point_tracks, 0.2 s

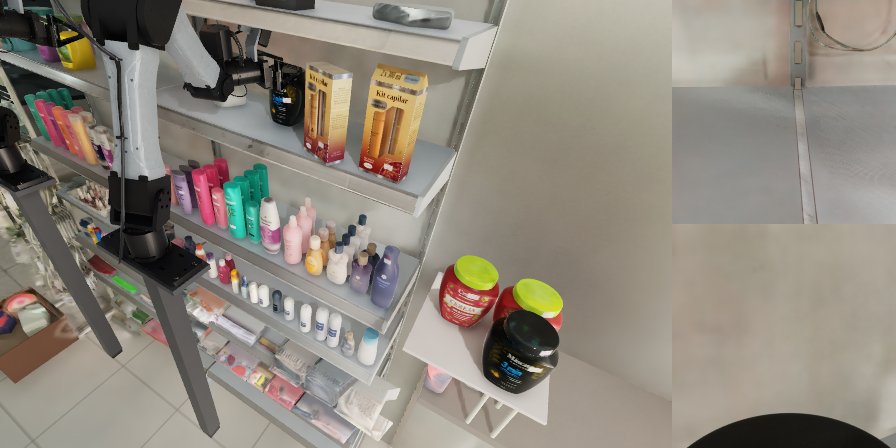R -125 -407 853, 82 -35 46, 57 54 -61, 98. L -682 -488 839, 48 -34 81, 86 36 -36, 98. Camera 600, 8 -79 -60
0: (242.8, 72.1, 0.798)
1: (276.5, 60.1, 0.889)
2: (298.7, 71.6, 0.817)
10: (4.8, 23.4, 0.742)
11: (79.6, 34.1, 0.818)
12: (53.0, 27.2, 0.860)

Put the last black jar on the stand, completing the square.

0: (247.4, 77.3, 0.810)
1: (280.1, 66.2, 0.903)
2: (302.3, 76.7, 0.829)
10: (4.9, 23.4, 0.742)
11: (79.7, 34.1, 0.818)
12: (53.1, 27.2, 0.860)
